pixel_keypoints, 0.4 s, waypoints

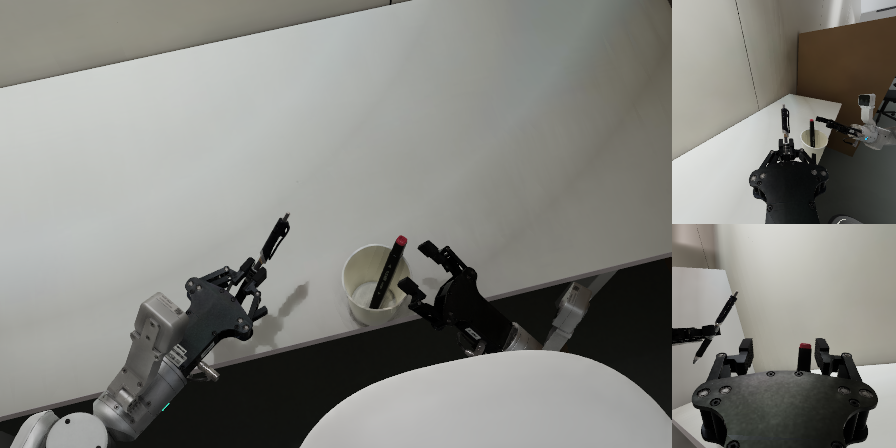R 104 56 1030, -74 -65 -18, 45 -68 58, 55. L -95 56 961, 62 -68 41, 78 57 -24, 11. Camera 1125, 0 -38 -93

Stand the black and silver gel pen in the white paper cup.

R660635411561579432578528442 L343692500423583501410567499
